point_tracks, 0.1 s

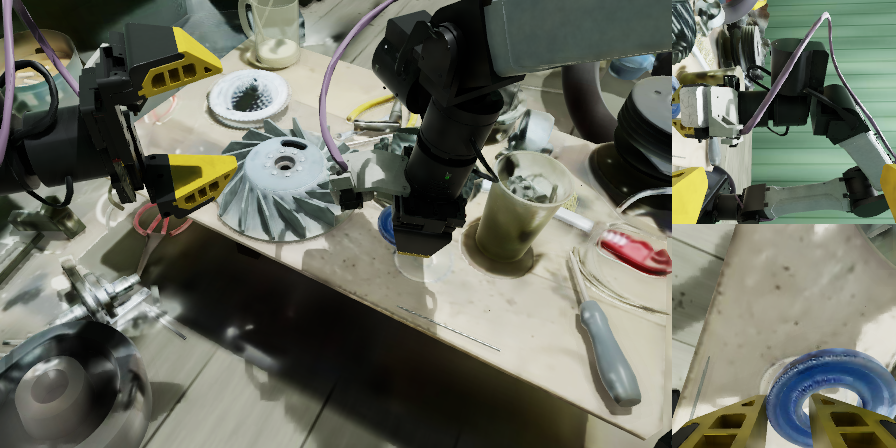R 80 13 544, -16 64 75, 5 -76 65, 21. L -99 -84 401, 95 -22 24, 4 -65 -76, 93. Camera 475, 3 -65 -76
0: (443.8, 155.4, 0.453)
1: (409.1, 250.8, 0.530)
2: (407.3, 221.9, 0.557)
10: (56.2, 147.7, 0.373)
11: (203.7, 57.5, 0.358)
12: (224.6, 171.6, 0.444)

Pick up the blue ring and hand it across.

0: (473.6, 124.9, 0.412)
1: (390.9, 216.5, 0.484)
2: (390.9, 189.9, 0.507)
10: (56.4, 147.7, 0.373)
11: (203.7, 57.0, 0.358)
12: (224.7, 171.9, 0.444)
